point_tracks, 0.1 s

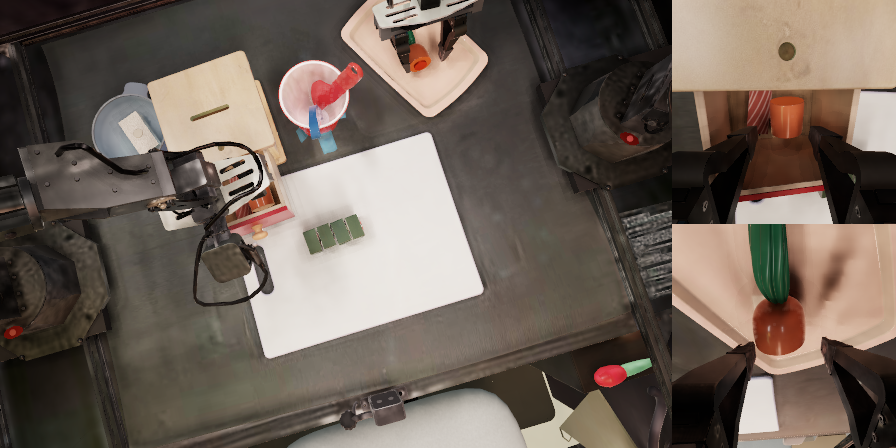R 143 -266 683, 13 38 91, 96 -29 -1, 54. L -136 -46 631, 18 0 98, 91 -37 -17, 42. Camera 702, -3 -11 -99
0: (431.7, -10.4, 0.573)
1: (403.7, 63.1, 0.683)
2: (448.3, 49.6, 0.682)
10: (203.2, 185.2, 0.513)
11: (261.7, 184.5, 0.626)
12: (224.7, 200.5, 0.636)

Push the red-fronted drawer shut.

0: (446.0, -33.3, 0.528)
1: (407.9, 50.3, 0.638)
2: (464.3, 33.7, 0.638)
10: (189.4, 187.9, 0.462)
11: (255.3, 183.2, 0.574)
12: (215.8, 200.2, 0.585)
